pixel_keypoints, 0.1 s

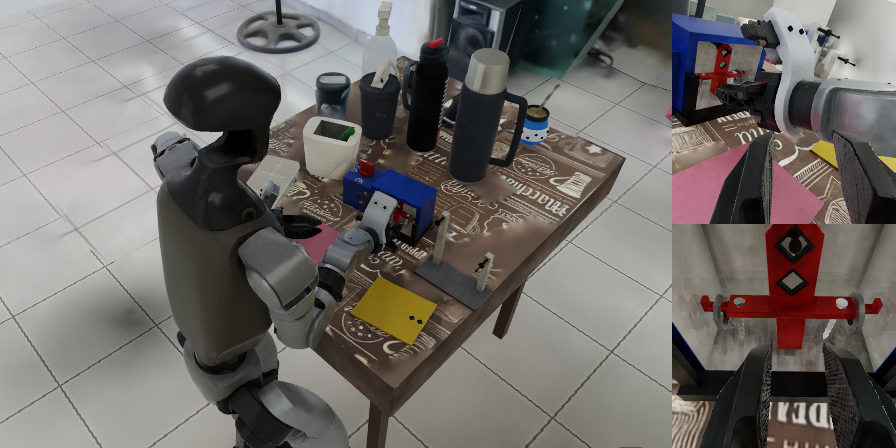R 118 -2 1176, 54 -28 79, 81 43 -40, 24. L -38 2 1080, 100 0 3, 3 44 -90, 30. Camera 864, 0 -70 -71

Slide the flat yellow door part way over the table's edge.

R524531492544496493562510493 L417502500480512498480492502
